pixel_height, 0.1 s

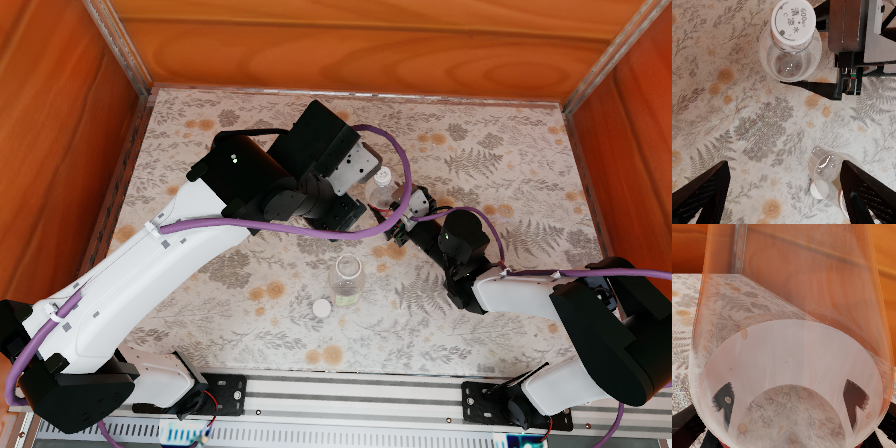R 111 642 365, -62 14 77, 73 -27 63, 68. L 14 516 281, 36 86 37, 67 3 -74, 65. Camera 779, 2 90 43, 100 -2 0

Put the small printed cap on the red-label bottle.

R389191139489500512489 L327212270492488496501
